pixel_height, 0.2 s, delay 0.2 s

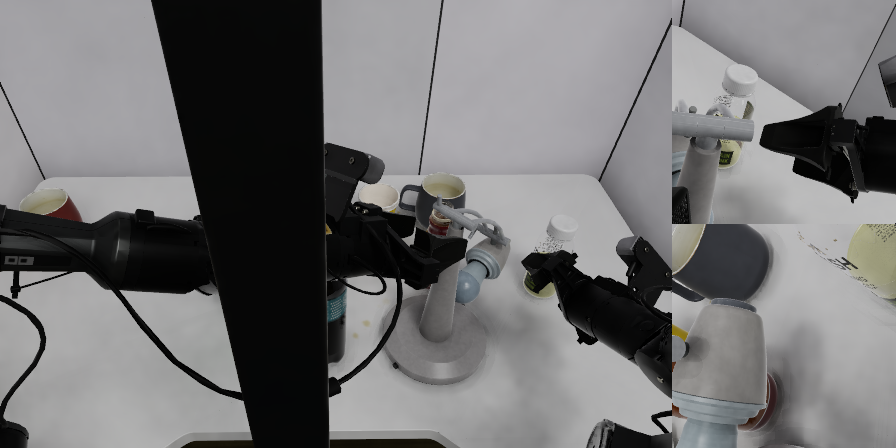R 289 516 462, -17 47 86, 66 71 -26, 81. L 97 366 392, 84 30 46, 54 -31 -79, 70. Camera 653, 0 66 75, 100 0 0

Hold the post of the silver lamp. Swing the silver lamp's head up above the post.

R537282132496490519499 L451269231510478504499
